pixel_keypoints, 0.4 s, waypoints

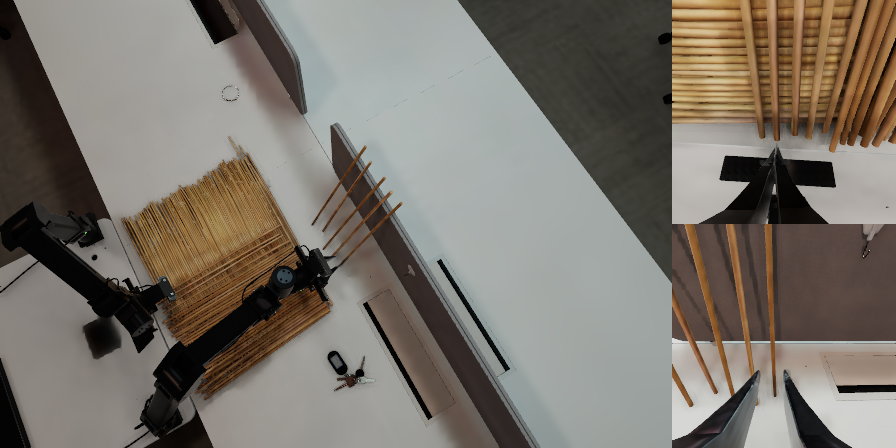R -6 108 1186, 82 -36 44, 49 84 -23, 25. L -547 243 1260, 0 22 98, 53 83 -19, 0. Camera 1303, -1 -24 -97

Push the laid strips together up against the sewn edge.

R461584500493545501502570499 L299620505320627505317618505
